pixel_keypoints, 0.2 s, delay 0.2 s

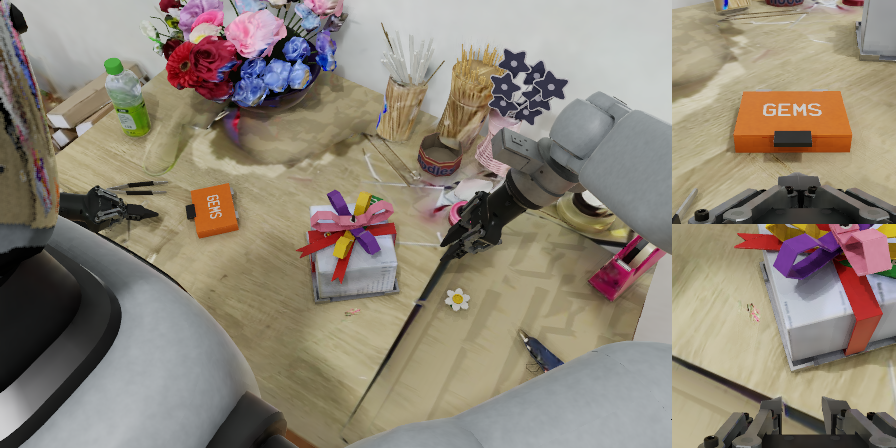R 178 43 847, -48 52 71, 13 -76 64, 28. L -357 -20 1014, 85 8 52, 28 77 -57, 0. Camera 848, 0 -59 -81

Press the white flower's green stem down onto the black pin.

R671518511622594513625544524 L252476500320491500319479500
